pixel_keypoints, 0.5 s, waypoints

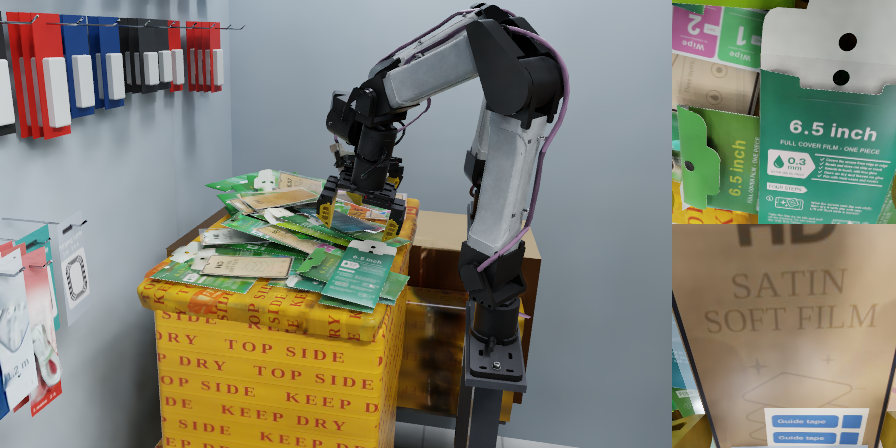R 72 -52 1262, -9 97 22, 66 -11 74, 71. L 37 7 1072, -18 86 47, 97 25 -8, 93. Camera 513, 0 -92 -39

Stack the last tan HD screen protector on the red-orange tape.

R552363550530444580567444535 L524390617540480624485478574
